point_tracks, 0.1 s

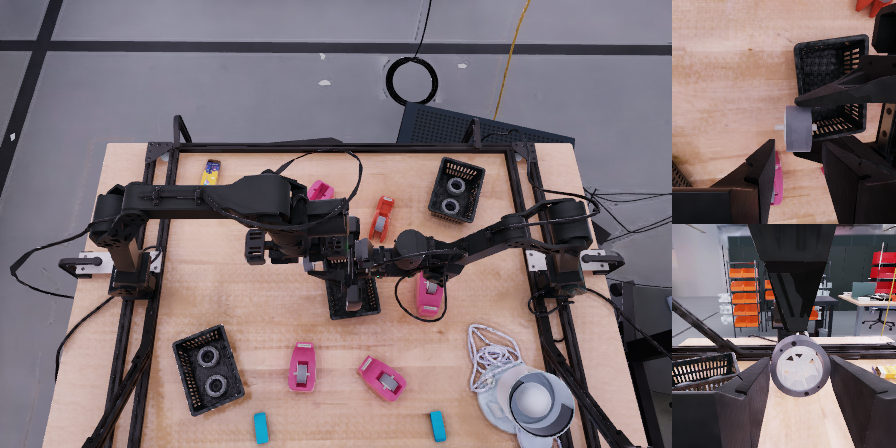R -42 75 929, -100 0 -3, -1 -92 40, 34. L -58 64 894, 15 39 91, 99 -7 -13, 29. Camera 1060, 3 -40 -92
0: (376.0, 262.8, 0.932)
1: (314.3, 276.2, 0.919)
2: (314.6, 249.7, 0.940)
10: (289.8, 234.7, 0.785)
11: (317.8, 257.6, 0.891)
12: (292.3, 259.2, 0.897)

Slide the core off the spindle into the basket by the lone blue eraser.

0: (376.0, 262.8, 0.932)
1: (314.4, 267.7, 0.925)
2: (314.5, 258.0, 0.933)
10: (289.7, 234.3, 0.782)
11: (317.8, 259.2, 0.887)
12: (292.4, 256.7, 0.896)
